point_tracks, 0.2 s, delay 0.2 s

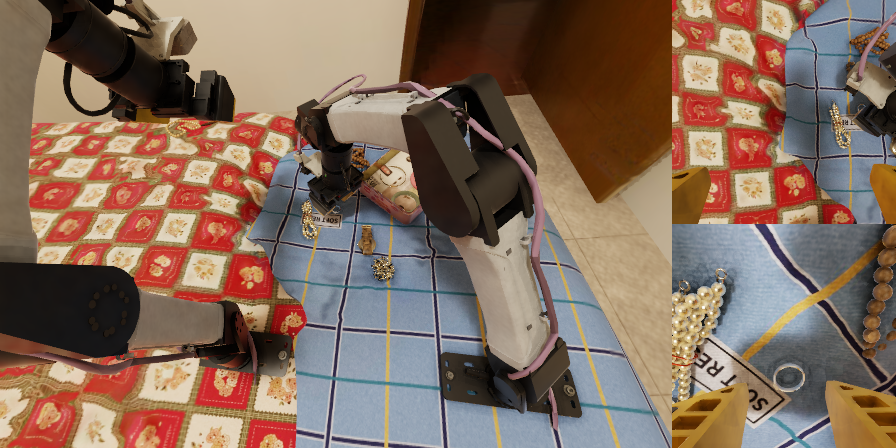R -2 -49 657, -3 50 87, 73 -58 36, 46. L -213 -161 424, 14 8 99, 99 4 -15, 94. Camera 562, -8 -53 -84
0: (336.4, 167.8, 0.553)
1: (324.3, 210.8, 0.646)
2: (345.3, 194.9, 0.669)
10: (121.3, 64.3, 0.306)
11: (228.7, 115.2, 0.416)
12: (158.2, 116.2, 0.432)

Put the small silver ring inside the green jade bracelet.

0: (337.3, 170.3, 0.562)
1: (324.6, 213.5, 0.651)
2: (345.7, 197.7, 0.677)
10: (121.2, 64.3, 0.306)
11: (228.7, 115.1, 0.416)
12: (158.2, 116.2, 0.432)
